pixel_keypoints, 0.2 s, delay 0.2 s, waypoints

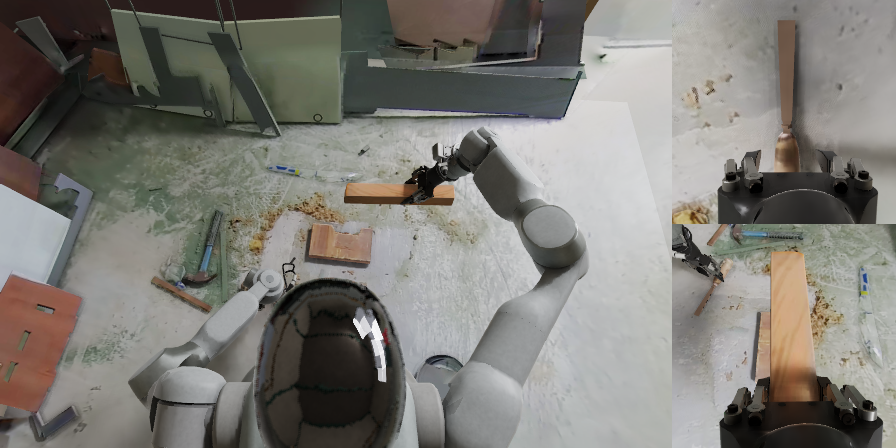R 195 -82 1308, -52 34 79, 5 -91 42, 44. L -238 242 1505, -16 24 96, -48 83 -29, 61. Camera 1506, 2 -42 -91

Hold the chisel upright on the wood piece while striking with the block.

R594433499567463507566454493 L411581512418619498433585504
